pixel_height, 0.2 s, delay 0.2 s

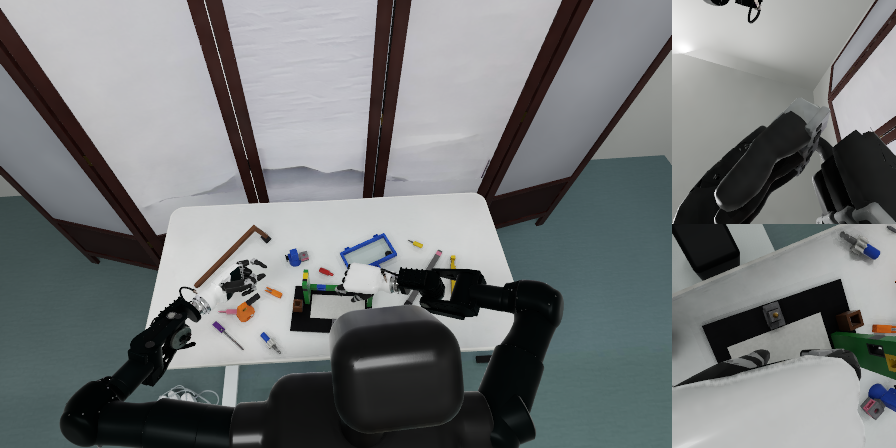R 23 1038 469, -33 93 -17, -89 -25 38, 28, tips -18 139 186, -13 181 189, -25 143 149, -46 148 144, -68 151 138. L -194 915 490, 89 -41 18, -4 33 94, 25, tips 44 118 189, 45 183 194, 49 130 148, 69 134 140, 89 138 129. Camera 1182, -1 82 57, 100 1 0

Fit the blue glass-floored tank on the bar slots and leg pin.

R359274196498521502508t500500500i500500500 L264271267500500500505
